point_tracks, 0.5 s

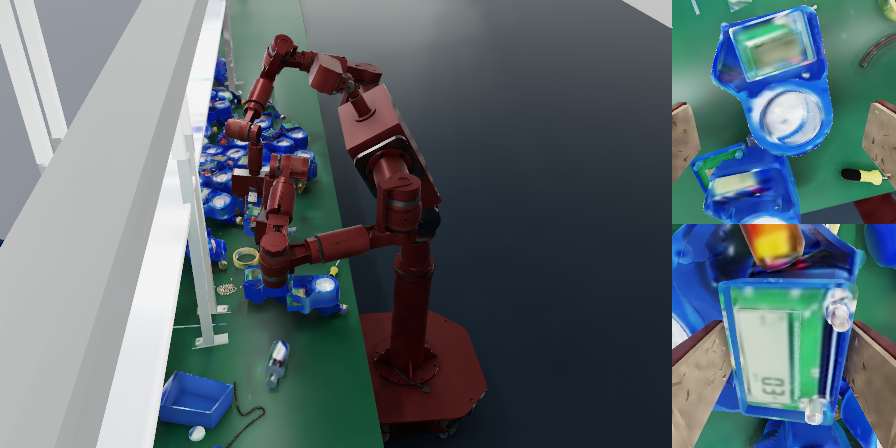R -277 -48 2103, -10 82 56, -99 -8 -7, 48. L -201 68 1835, -13 80 58, 18 -56 81, 74. Base. Head 0 65. Camera 1301, 0 -83 -56
0: (254.4, 178.9, 2.036)
1: (263.4, 210.6, 2.106)
2: (243.1, 208.9, 2.101)
10: (269.8, 214.1, 1.765)
11: (271.1, 238.2, 1.873)
12: (262.5, 257.2, 1.797)
base: (0.000, 0.000, 0.000)
head: (-0.001, 1.133)

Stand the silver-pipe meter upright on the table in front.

0: (277.8, 171.6, 2.080)
1: (279.7, 202.3, 2.148)
2: (272.5, 201.9, 2.146)
10: (269.8, 214.1, 1.764)
11: (271.1, 238.1, 1.872)
12: (262.5, 257.1, 1.797)
head: (0.001, 1.132)
